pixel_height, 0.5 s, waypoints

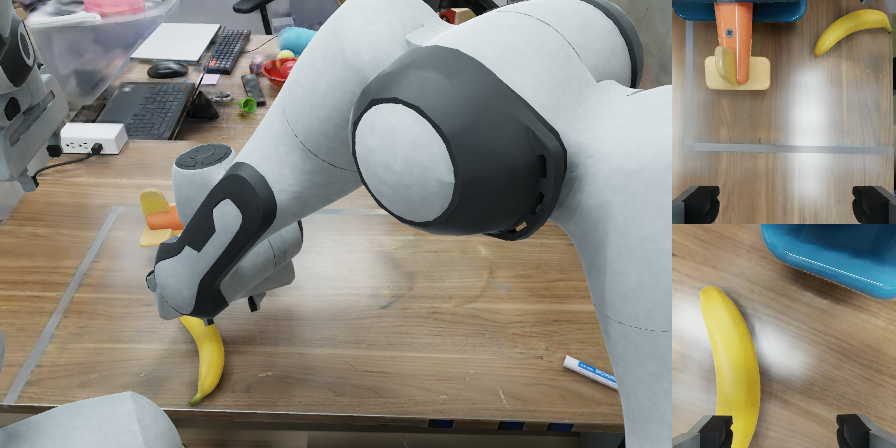R -160 654 574, 0 100 1, 92 0 39, 58. L -444 482 712, 3 100 -1, -3 -1 -100, 77. Camera 736, 0 64 77, 100 0 0

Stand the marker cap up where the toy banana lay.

R330299109485569515501 L043165254500500500501
